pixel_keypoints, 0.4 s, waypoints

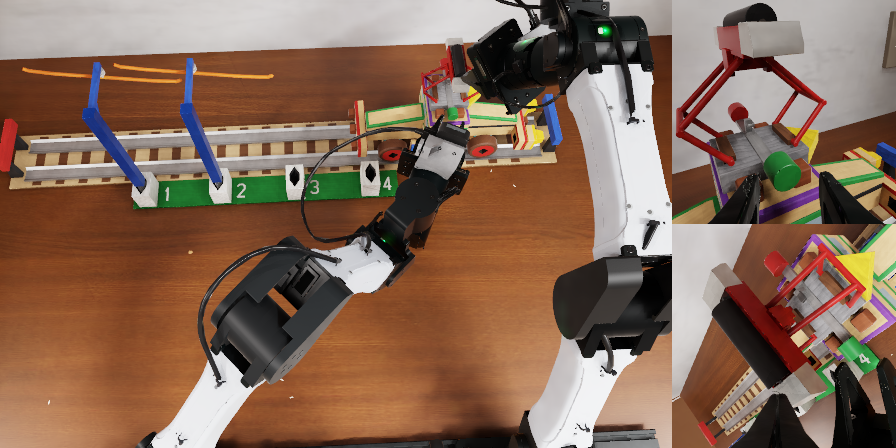R 186 -206 776, -40 -12 91, 52 78 34, 0. L 174 -148 852, 39 -87 30, 92 36 -14, 30. Camera 899, 0 -37 -93

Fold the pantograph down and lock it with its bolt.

R695263500630270500636289500 L588447506630356505601340505
